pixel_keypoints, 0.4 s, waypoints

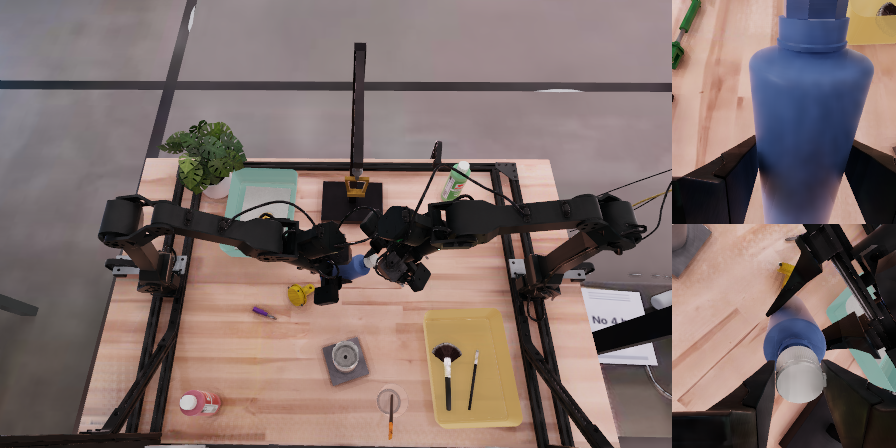R 80 76 870, -57 32 75, -64 -75 -17, 27. L 26 107 936, 65 31 70, -1 92 -40, 48. Camera 1025, -1 -43 -90

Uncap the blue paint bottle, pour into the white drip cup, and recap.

R574531507540563505530546508 L475549500511587502511551497
